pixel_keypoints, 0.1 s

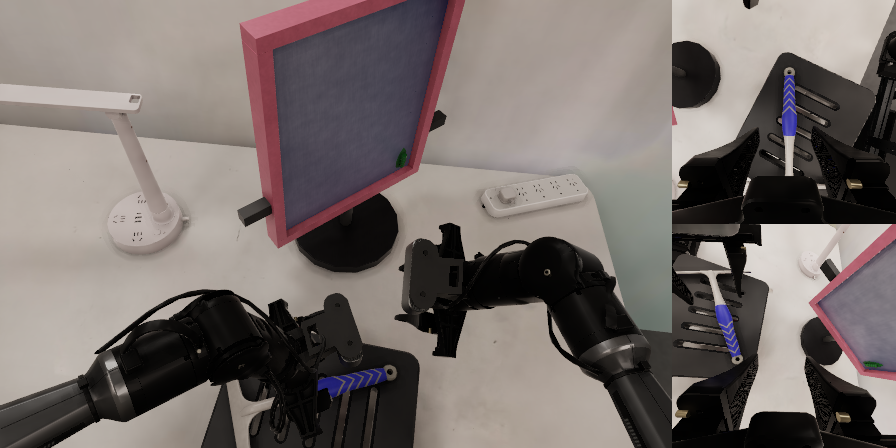R 98 93 629, -55 21 81, 12 -94 32, 60. L -28 197 614, 31 42 85, 29 81 -51, 66. Camera 805, 4 -58 -81

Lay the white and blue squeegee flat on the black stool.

R644586493570646495576553496 L443706499488788492469689501
